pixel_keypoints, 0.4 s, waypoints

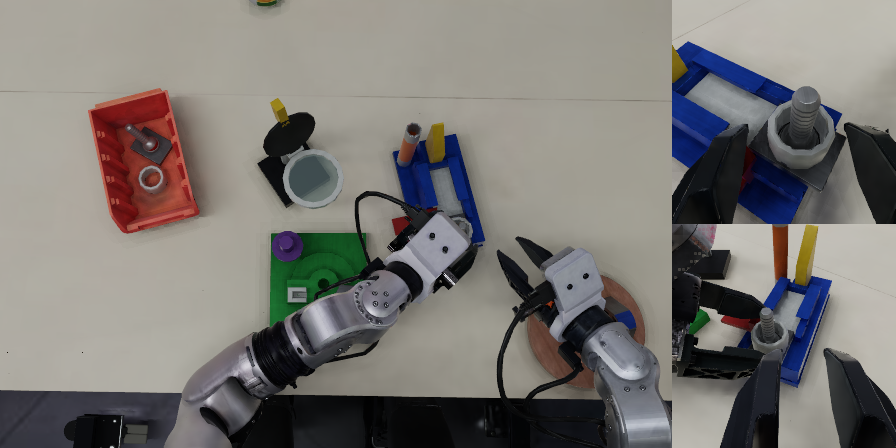R 202 31 750, -50 -65 57, 84 -52 13, 24. L 146 11 812, 65 -47 60, 68 71 -18, 54. Camera 851, 0 -21 -98

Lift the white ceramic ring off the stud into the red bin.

R751658500659557500693524501 L562588505632530507607493500
